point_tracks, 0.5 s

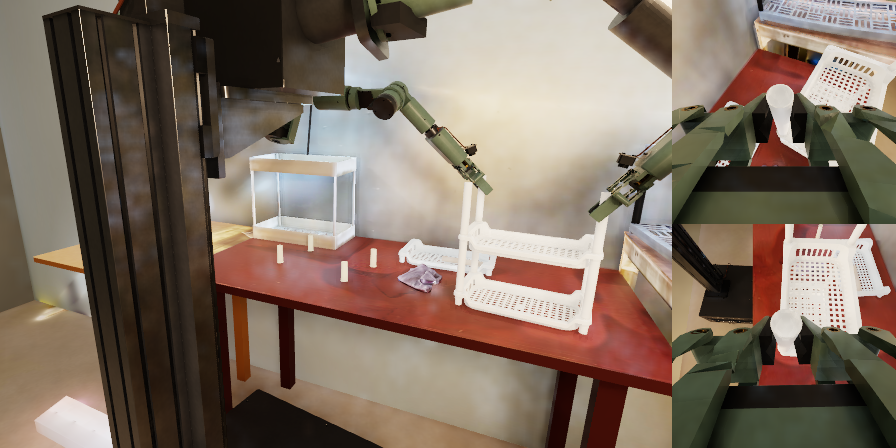R 515 -24 762, -54 70 47, 48 -21 86, 16. L 385 -96 1015, 71 69 15, -3 25 -97, 16. Camera 429, 1 -97 -24
0: (656.0, 164.1, 0.706)
1: (600.5, 213.3, 0.747)
2: (598.6, 210.0, 0.778)
10: (453.1, 154.3, 0.997)
11: (486.0, 188.3, 0.998)
12: (481.3, 186.2, 1.033)

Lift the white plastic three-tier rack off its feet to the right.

0: (655.7, 165.0, 0.707)
1: (601.0, 215.4, 0.734)
2: (597.6, 209.6, 0.791)
10: (452.9, 154.7, 0.997)
11: (487.8, 189.7, 0.984)
12: (479.1, 185.7, 1.048)
